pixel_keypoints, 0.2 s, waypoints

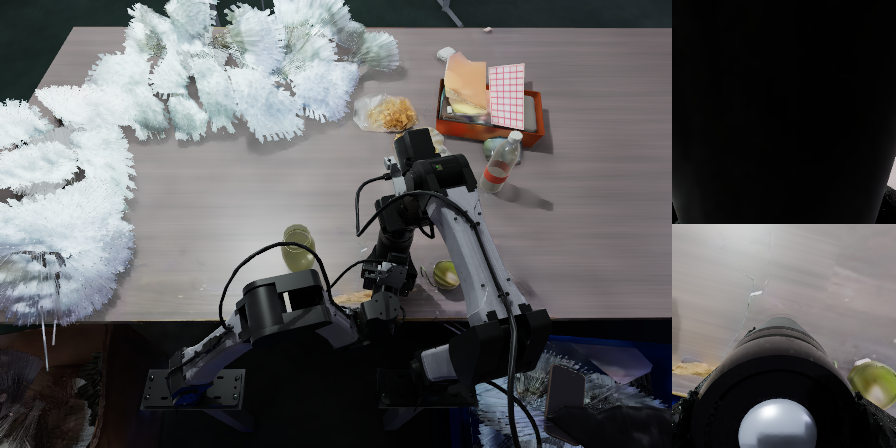R 131 -6 816, -8 25 96, 97 -20 13, 69. L 129 67 928, 20 -82 54, 98 18 -9, 74. Camera 912, 1 -54 -84

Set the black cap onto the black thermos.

R578471509550503509575495504 L548614500566546503544540498
